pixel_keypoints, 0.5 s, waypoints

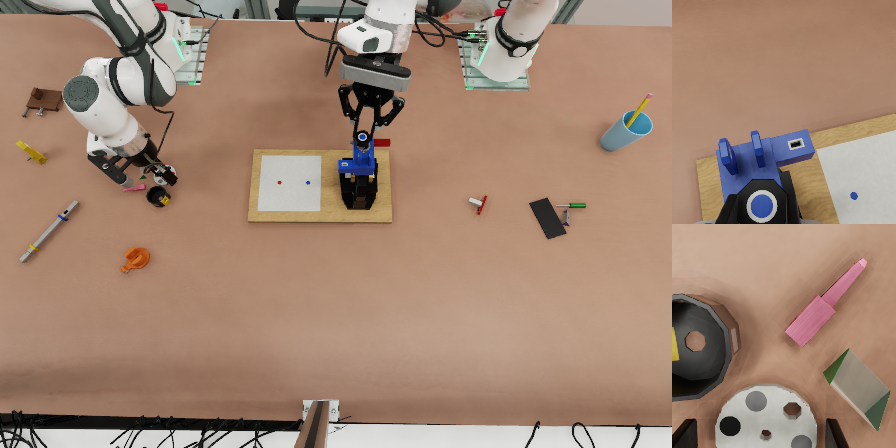R -486 -138 1022, -1 32 95, -79 -58 19, 79. L 60 -197 784, -15 74 65, -97 -25 6, 33. Camera 936, 0 -32 -95

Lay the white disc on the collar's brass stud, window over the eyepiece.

R308394501340439502318413500 L541284507525364508534368510
